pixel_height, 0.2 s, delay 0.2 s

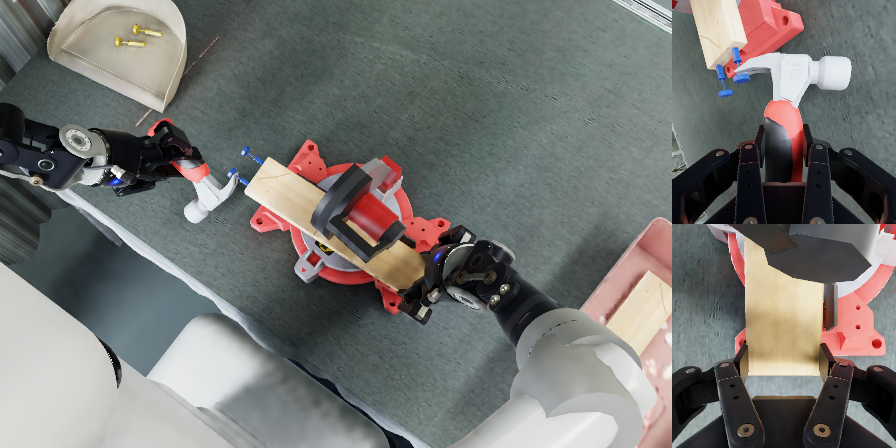R 114 1036 238, -28 94 19, 53 -1 85, 61. L -218 1010 401, 55 79 27, -67 62 -41, 37. Camera 1102, 0 96 29, 100 0 0

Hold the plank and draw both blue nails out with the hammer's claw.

R417277066500500500459 L181172082500500500463
